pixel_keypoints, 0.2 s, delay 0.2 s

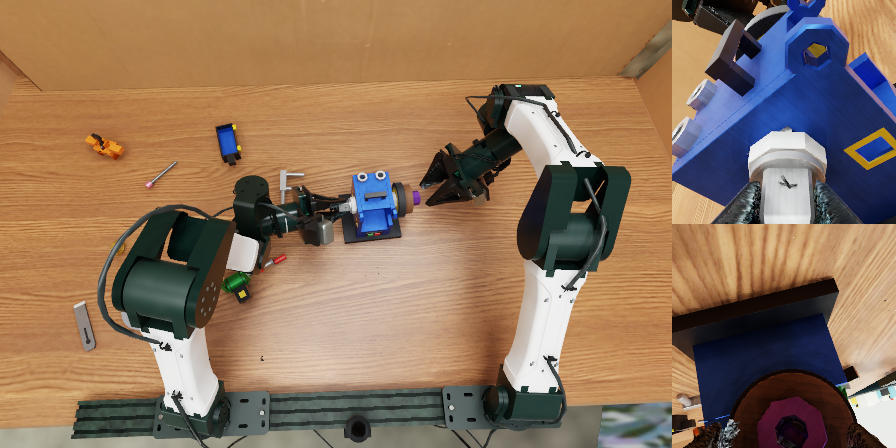R 187 -63 767, -69 50 53, 11 80 -59, 40. L 9 -34 761, 94 -20 27, 9 91 39, 18. Camera 785, 1 -37 -93

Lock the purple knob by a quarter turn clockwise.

R656402506598438509608474504 L446493500505482495504467505
